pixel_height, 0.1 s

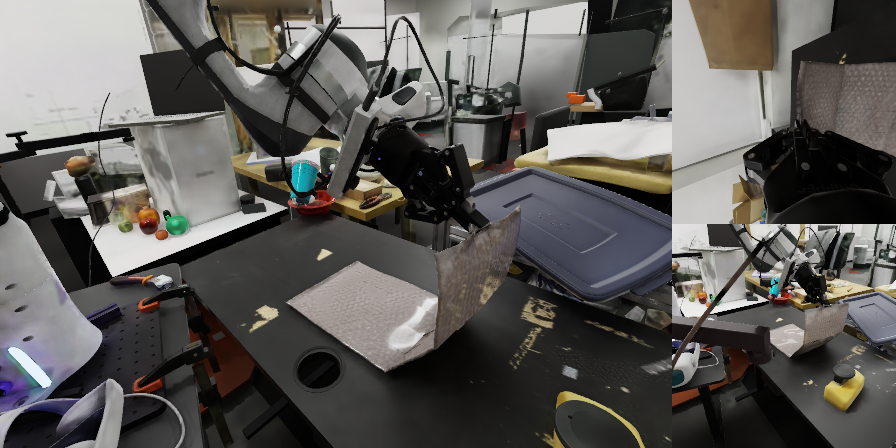R 160 182 361, 56 52 -65, -34 85 39, 9. Camera 421, -4 42 91, 100 9 0

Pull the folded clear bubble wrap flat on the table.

R418203252495498496491
